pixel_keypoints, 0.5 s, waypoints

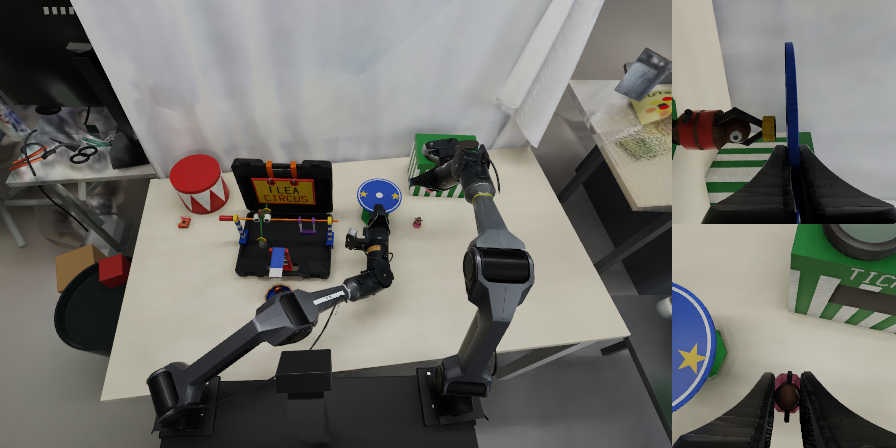R 264 -113 964, -9 6 99, 99 -14 10, 14. L 121 -41 1010, 9 -82 56, 1 -57 -82, 5. Camera 950, 0 -54 -84

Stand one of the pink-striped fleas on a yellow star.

R614425500592440501600438499 L540529501542473502541478495
